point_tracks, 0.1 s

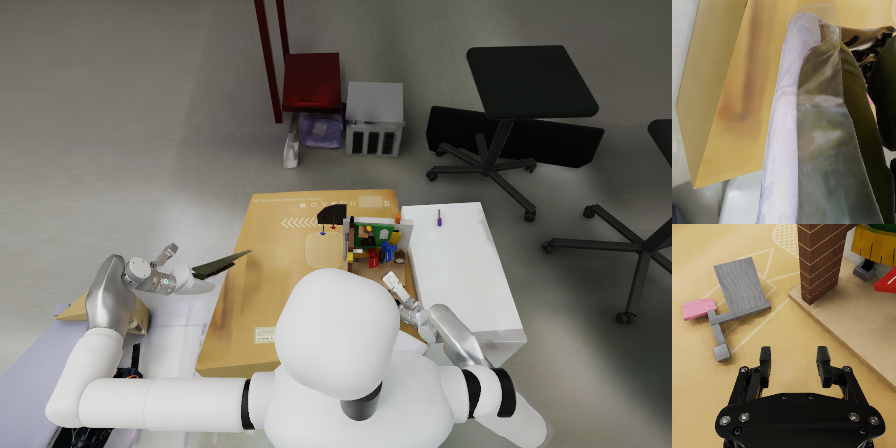R 108 233 1330, -67 -18 72, 68 -54 50, 41. L -390 210 1240, 48 31 82, 82 -48 -30, 70. Camera 1250, -1 -56 -83
0: (398.2, 308.6, 1.243)
1: (363.2, 302.3, 1.315)
2: (375.3, 290.5, 1.345)
10: (174.2, 286.8, 1.142)
11: (217.3, 287.4, 1.227)
12: (195.5, 300.4, 1.254)

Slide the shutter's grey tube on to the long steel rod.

0: (395.5, 309.5, 1.243)
1: (359.0, 308.5, 1.306)
2: (368.8, 295.2, 1.340)
10: (174.1, 286.8, 1.142)
11: (217.3, 287.4, 1.227)
12: (195.4, 300.4, 1.254)
